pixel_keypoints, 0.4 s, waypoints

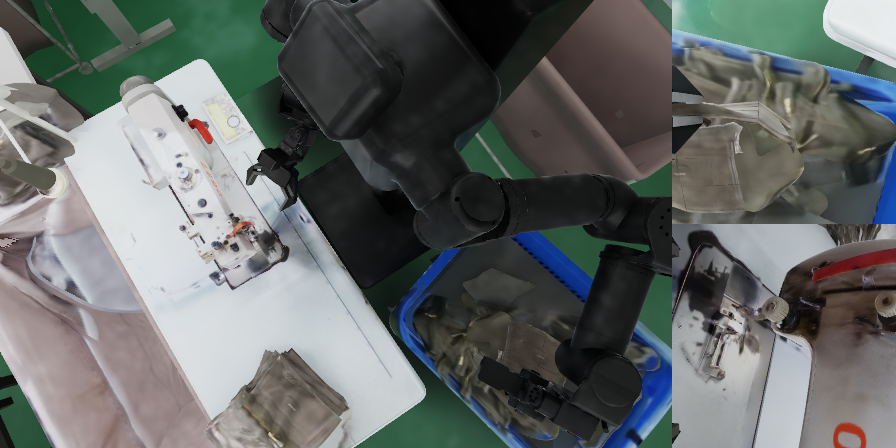R -196 -61 998, -53 76 37, -79 -60 11, 106. L 396 361 834, 6 22 97, 47 -87 16, 9. Camera 1050, 0 -18 -98

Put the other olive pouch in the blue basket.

R449412500447488500409444500 L692674665672667641669678642
